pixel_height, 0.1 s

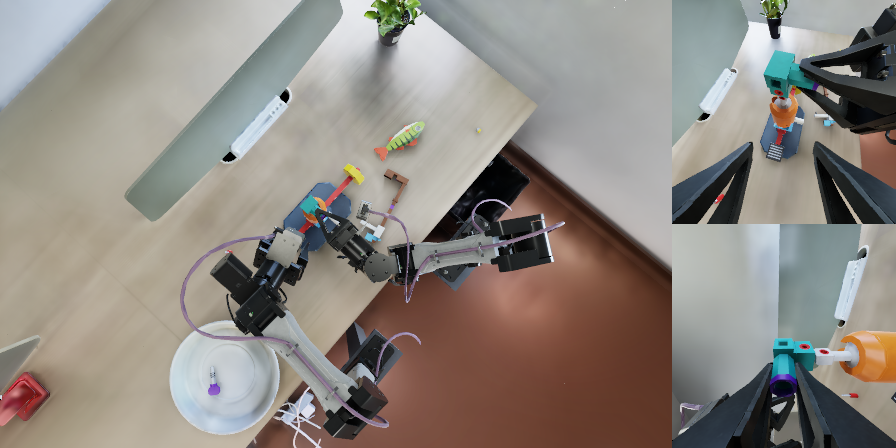R -36 907 112, -72 1 70, 5 100 4, 22. L -99 919 54, 34 64 68, 90 -1 -44, 59. Camera 1176, 0 100 10, 100 0 0

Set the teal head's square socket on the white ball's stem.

R321215262501500498478 L293241257500500500501
